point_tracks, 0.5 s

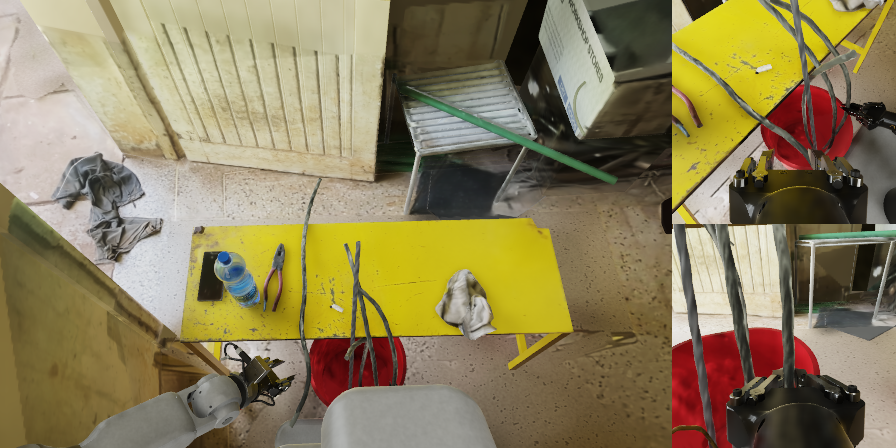R 175 488 1512, -5 -62 78, 100 -4 3, 12. L -123 372 1253, 40 6 91, 67 66 -34, 44. Camera 1912, -2 -47 -88
0: (398.3, 418.4, 1.418)
1: (387.3, 382.5, 1.511)
2: (397.8, 382.0, 1.512)
10: (262.6, 380.2, 1.143)
11: (296.0, 378.9, 1.242)
12: (280.1, 360.0, 1.264)

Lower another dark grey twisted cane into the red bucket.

0: (398.2, 419.0, 1.417)
1: (384.2, 383.2, 1.510)
2: (400.9, 382.4, 1.512)
10: (268.6, 369.0, 1.155)
11: (299.6, 368.3, 1.256)
12: (282.4, 351.2, 1.277)
